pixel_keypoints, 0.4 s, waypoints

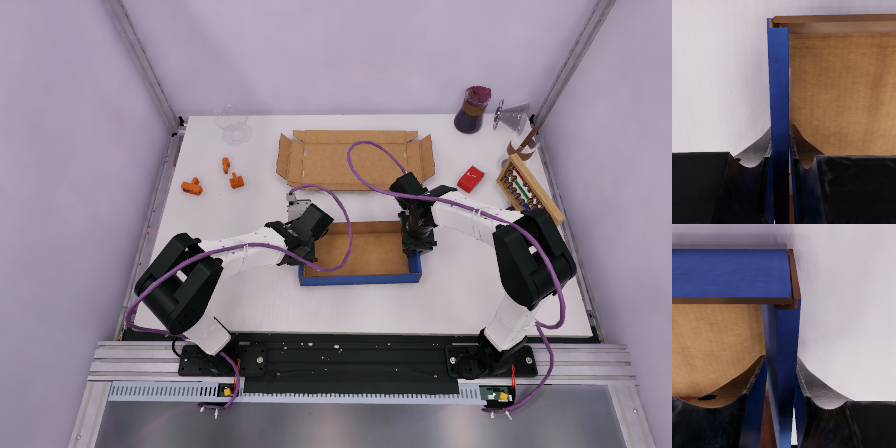R 199 71 1033, 2 29 96, 100 -4 -1, 19. L -89 83 1041, -2 -5 100, 100 -2 2, 8. Camera 966, -2 -49 -87

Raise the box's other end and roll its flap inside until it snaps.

R587523504575540504583539504 L463558500471548500463548500
